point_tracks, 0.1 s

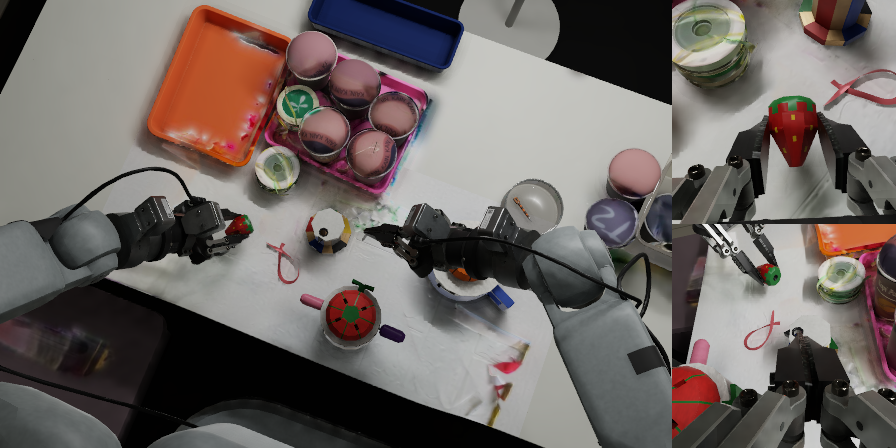R 48 12 1179, -75 -13 65, 43 -84 32, 3. L -149 5 1294, 57 -7 82, 39 90 -20, 30. Camera 1317, 0 -20 -98
0: (440.6, 245.2, 1.101)
1: (366.5, 239.4, 1.175)
2: (373.4, 225.4, 1.183)
10: (184.1, 233.1, 1.196)
11: (245.6, 241.8, 1.289)
12: (233.8, 212.7, 1.299)

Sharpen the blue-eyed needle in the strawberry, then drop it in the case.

0: (430.3, 245.0, 1.109)
1: (360.1, 239.6, 1.188)
2: (365.6, 227.4, 1.194)
10: (179.3, 229.1, 1.210)
11: (234.1, 230.0, 1.310)
12: (229.3, 218.5, 1.314)
